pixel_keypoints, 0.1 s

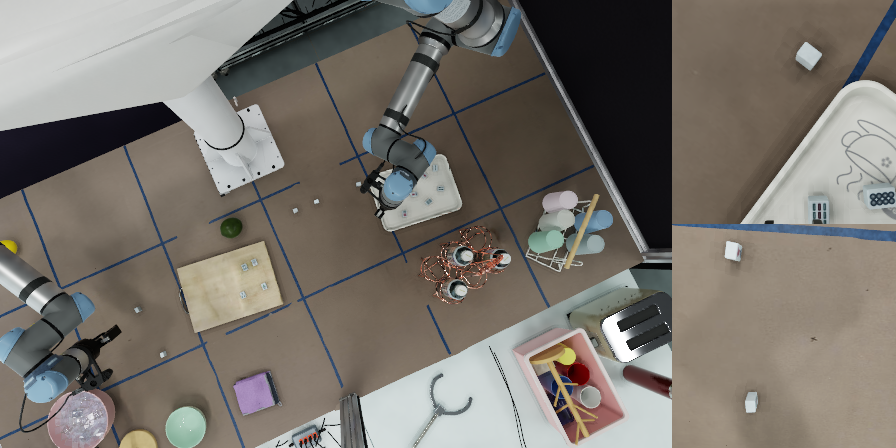R -746 356 1221, -13 -13 98, -87 48 -5, 88. L 178 -68 1348, 2 11 99, 59 -81 8, 28. Camera 1396, 0 -9 -100

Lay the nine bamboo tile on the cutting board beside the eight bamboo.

R252690500286652500256676500 L561458502560455502552476501
